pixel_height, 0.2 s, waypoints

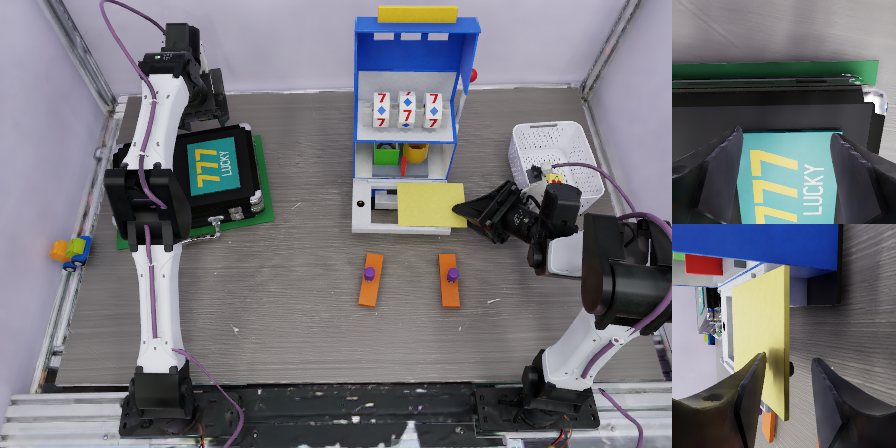R 228 899 532, -60 36 71, 48 87 -4, 33. L -296 852 733, -10 87 49, 98 0 19, 65. Camera 970, -2 87 49, 100 2 0

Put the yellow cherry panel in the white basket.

R463209075502501498501 L204121118500500500501
